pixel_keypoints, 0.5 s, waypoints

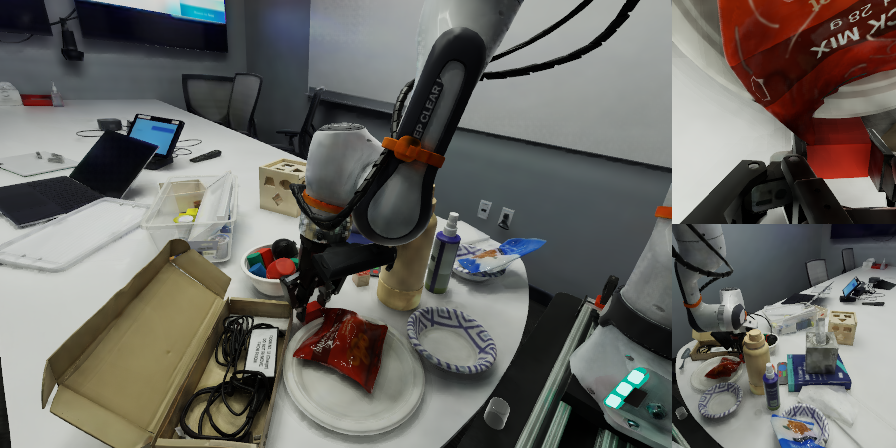R -48 166 615, -16 90 41, -79 13 -60, 40. Camera 444, 8 -90 -44

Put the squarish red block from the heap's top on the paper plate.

R487527499483608479474612518
